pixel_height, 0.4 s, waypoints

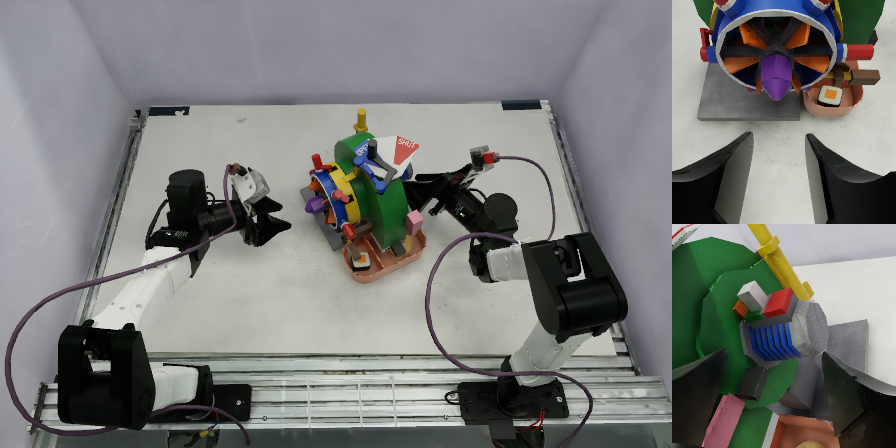R 141 788 566, -65 -12 75, 60 53 60, 79. L -126 783 484, 86 27 43, 44 0 -90, 43. Camera 971, -2 86 51, 100 2 0

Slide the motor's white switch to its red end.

R412165201508510499501 L281214189500499500501
